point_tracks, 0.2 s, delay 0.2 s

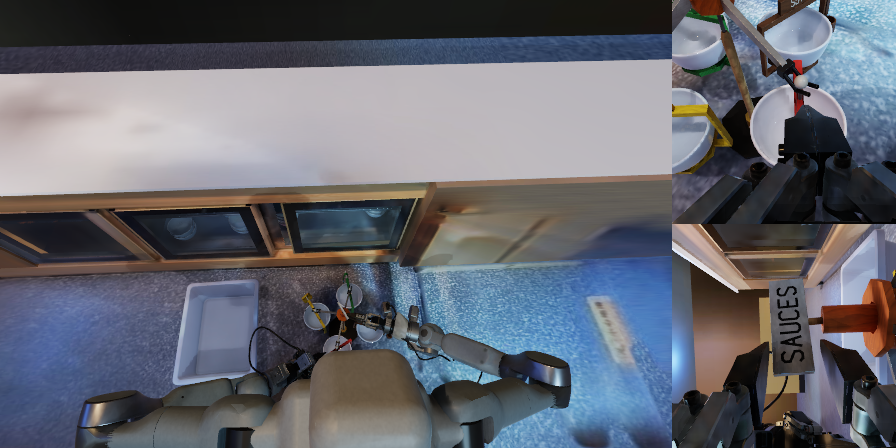R 49 331 1152, -97 -21 13, 2 48 88, 34. L -43 468 1148, 70 -10 71, 53 74 -42, 0. Camera 1508, 1 -50 -87
0: (382.4, 324.1, 1.136)
1: (349.8, 314.0, 1.128)
2: (349.5, 317.3, 1.176)
10: (298.2, 367.7, 1.063)
11: (325.6, 356.3, 1.144)
12: (322.8, 351.2, 1.153)

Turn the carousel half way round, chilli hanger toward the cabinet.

0: (384.2, 324.7, 1.134)
1: (351.6, 314.3, 1.124)
2: (351.1, 318.0, 1.174)
10: (298.0, 365.6, 1.060)
11: (325.6, 354.9, 1.141)
12: (322.8, 349.8, 1.149)
